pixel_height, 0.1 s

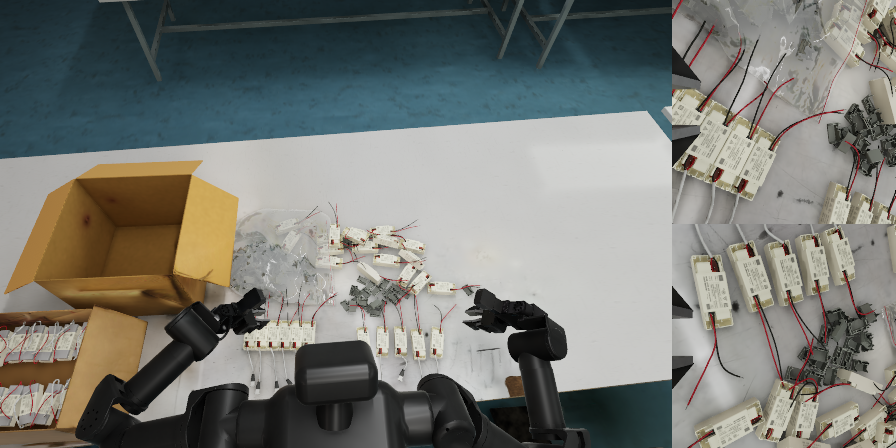R 415 1200 437, -48 84 26, 37 -8 93, 27. L -237 1207 443, 47 82 32, 48 7 -88, 27. Camera 1375, 0 83 55, 100 0 0

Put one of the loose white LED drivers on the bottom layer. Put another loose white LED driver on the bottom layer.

R471322169495487493499 L262318165496518506499
